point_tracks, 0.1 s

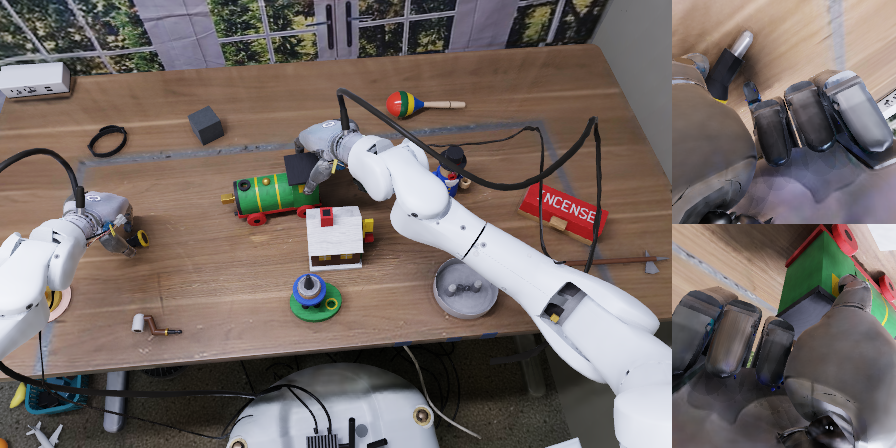R -52 -90 960, -17 52 84, 16 85 -50, 56, tips -52 -137 228, -49 -208 229, -17 -148 123, 4 -150 118, 19 -160 112. L -404 32 971, -17 53 83, -34 -82 46, 39, tips -71 135 224, -71 185 225, -34 144 125, -13 145 122, 3 153 113. Camera 879, 0 -50 -86
0: (317.3, 134.8, 0.860)
1: (306.0, 161.1, 0.979)
2: (311.3, 193.0, 0.941)
3: (-0.052, -0.137, 0.228)
4: (-0.049, -0.208, 0.229)
5: (-0.017, -0.148, 0.123)
6: (0.004, -0.150, 0.118)
7: (0.019, -0.160, 0.112)
10: (115.2, 205.3, 0.871)
11: (125.1, 227.8, 0.984)
12: (129.5, 253.4, 0.957)
13: (-0.071, 0.135, 0.224)
14: (-0.071, 0.185, 0.225)
15: (-0.034, 0.144, 0.125)
16: (-0.013, 0.145, 0.122)
17: (0.003, 0.153, 0.113)

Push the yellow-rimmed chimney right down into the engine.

0: (317.4, 134.8, 0.859)
1: (307.4, 169.7, 0.968)
2: (309.8, 183.8, 0.952)
10: (116.7, 209.1, 0.880)
11: (126.4, 230.8, 0.993)
12: (130.9, 256.9, 0.965)
13: (-0.071, 0.136, 0.224)
